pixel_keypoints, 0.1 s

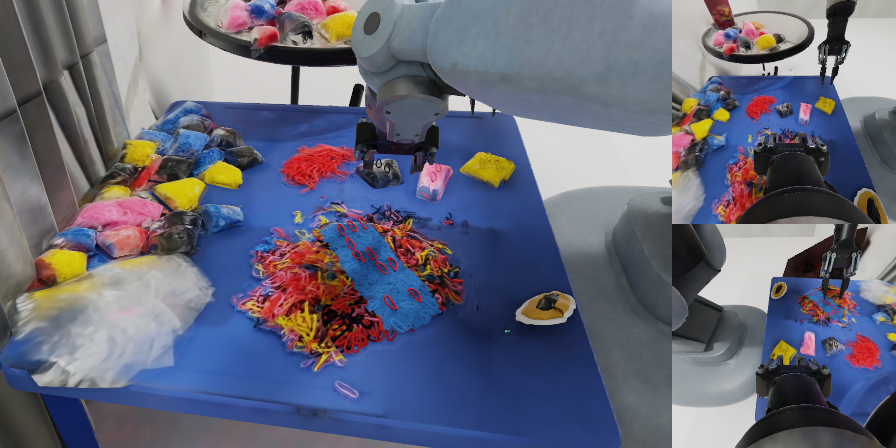R 225 -176 953, -4 100 9, -100 -5 4, 29. L 71 -71 797, 3 26 97, 100 5 -4, 49. Camera 558, 1 -77 -64

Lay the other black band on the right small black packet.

done
